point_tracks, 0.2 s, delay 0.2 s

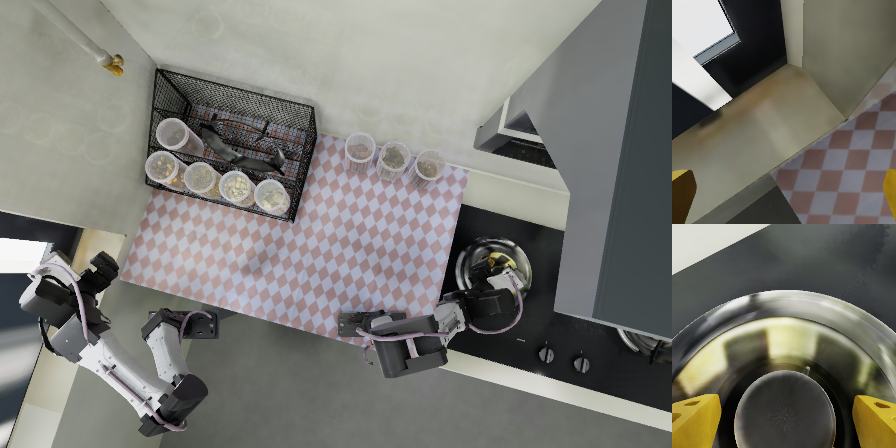R 458 143 1052, 68 -37 63, 56 82 -12, 67. L -619 117 913, -48 -40 78, 76 -64 14, 94. Camera 1113, -2 -13 -99
0: (480.1, 295.6, 0.976)
1: (489.2, 261.8, 1.057)
2: (508.0, 287.7, 1.047)
10: (80.3, 299.0, 0.820)
11: (102.5, 256.5, 0.922)
12: (62.6, 287.0, 0.905)

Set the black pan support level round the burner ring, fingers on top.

0: (483.4, 299.5, 0.918)
1: (494.0, 262.1, 0.995)
2: (515.0, 289.4, 0.984)
